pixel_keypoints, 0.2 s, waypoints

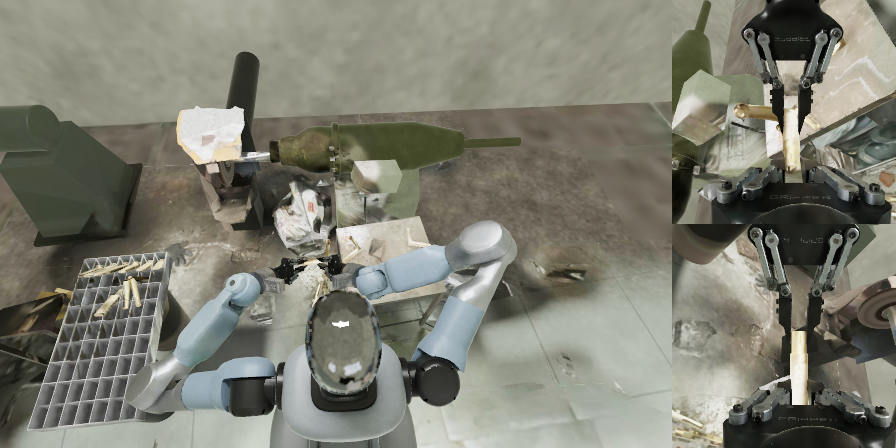R -64 136 1304, -58 -13 80, -4 -98 -19, 17. L -109 141 1292, 56 -18 81, 2 98 20, 17. Camera 1352, -1 -55 -83

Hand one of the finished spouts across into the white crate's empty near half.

R502567499483568501482543497 L448572500470562499470555501
